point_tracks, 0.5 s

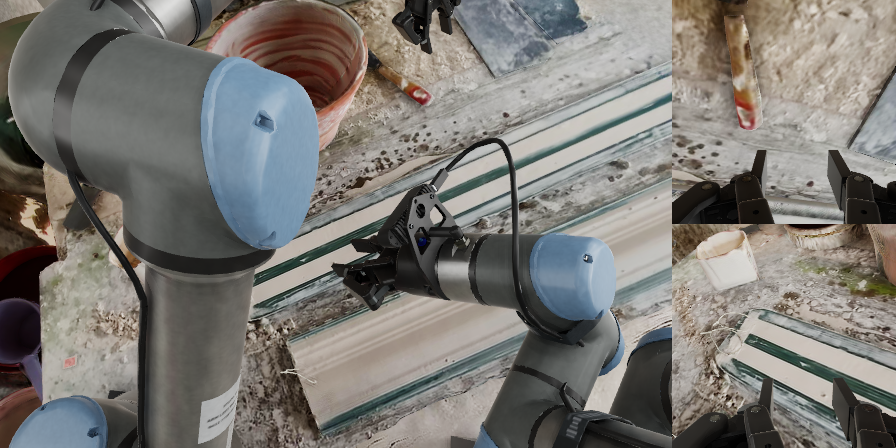R 20 47 652, -66 0 75, 55 -68 48, 42. L 172 -320 812, 33 43 84, 71 -70 8, 44. Camera 767, -6 -37 -93
0: (419.1, 263.8, 0.562)
1: (338.0, 274.4, 0.637)
2: (362.2, 242.2, 0.667)
10: (424.4, -23.4, 0.711)
11: (449.2, 25.1, 0.815)
12: (423.2, 50.1, 0.809)

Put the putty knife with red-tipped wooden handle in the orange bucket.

0: (419.0, 263.8, 0.562)
1: (337.9, 274.4, 0.638)
2: (362.2, 242.1, 0.667)
10: (378.4, 0.7, 0.796)
11: (404.4, 50.5, 0.895)
12: (381.0, 70.5, 0.881)
